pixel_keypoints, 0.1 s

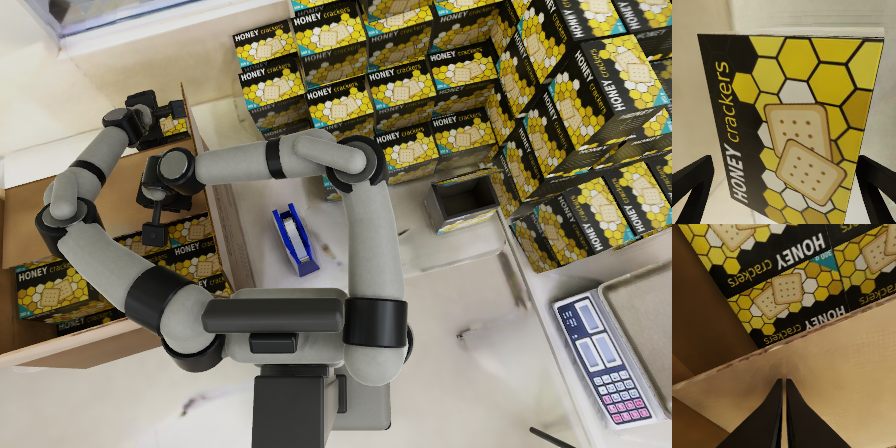R -325 -44 957, -1 23 97, -99 -13 2, 2. L -464 -257 1179, -7 -6 100, 25 96 8, 89. Camera 1176, -3 -30 -95

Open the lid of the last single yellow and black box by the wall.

R325442500353470500339468500 L303333491325377492313315492
